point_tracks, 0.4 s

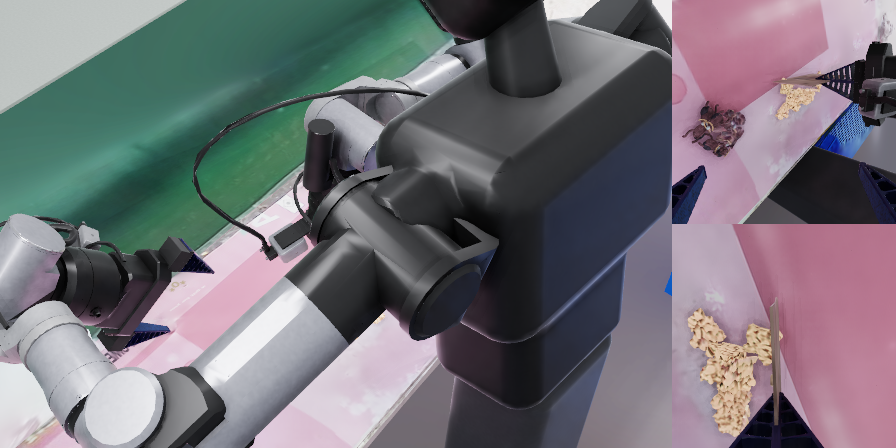R -12 88 1456, -15 76 63, -54 -60 60, 1. L -198 98 1258, 51 11 85, 59 -76 -26, 102. Camera 1162, 0 -71 -71
0: (340.3, 221.4, 1.380)
1: (331.9, 286.5, 1.449)
2: (324.4, 277.6, 1.462)
10: (120.1, 294.2, 1.156)
11: (210.9, 263.8, 1.242)
12: (159.2, 333.2, 1.274)

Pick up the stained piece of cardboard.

0: (341.1, 188.5, 1.361)
1: (332.1, 255.8, 1.431)
2: (325.0, 247.6, 1.443)
10: (120.0, 294.2, 1.156)
11: (211.1, 263.5, 1.242)
12: (158.8, 333.5, 1.274)
